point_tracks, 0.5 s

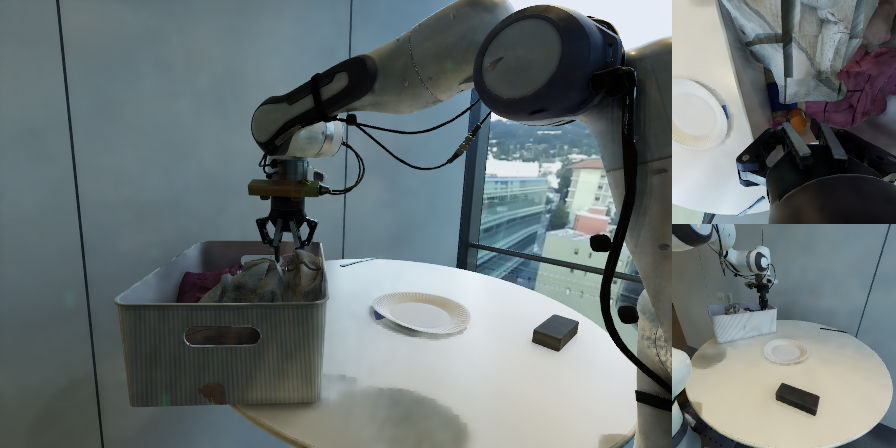R -111 79 751, -3 99 13, -100 -4 5, 41. Camera 339, 3 -99 -16
0: (287.8, 205.8, 0.734)
1: (300.5, 259.2, 0.749)
2: (273.8, 258.0, 0.752)

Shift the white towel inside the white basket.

0: (287.7, 185.9, 0.757)
1: (303.7, 238.0, 0.771)
2: (275.6, 235.2, 0.797)
